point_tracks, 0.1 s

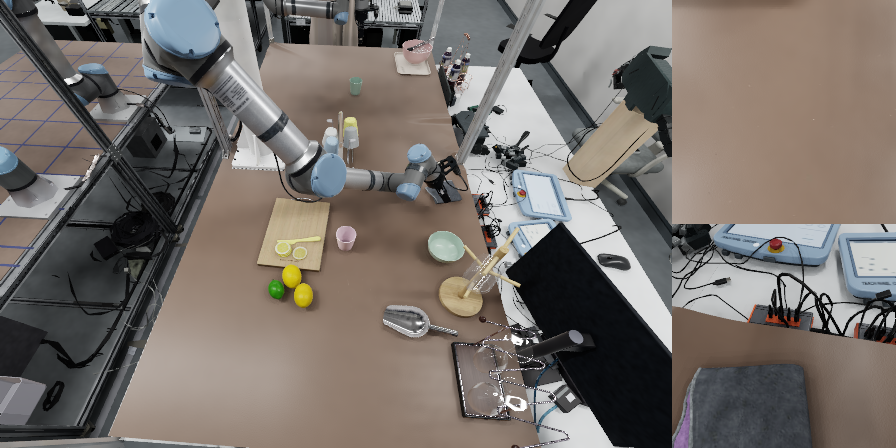R 467 -130 1242, 57 38 72, 17 80 -57, 88. L 151 -1131 1778, 3 57 82, -2 82 -57, 88. Camera 998, 1 -58 -82
0: (435.5, 180.1, 1.155)
1: (439.8, 184.7, 1.273)
2: (449.5, 203.5, 1.212)
10: (361.3, 17.9, 1.679)
11: (360.8, 44.5, 1.747)
12: (360.2, 36.4, 1.809)

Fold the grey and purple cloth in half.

0: (435.4, 180.8, 1.160)
1: (441.4, 188.9, 1.266)
2: (447.4, 200.7, 1.227)
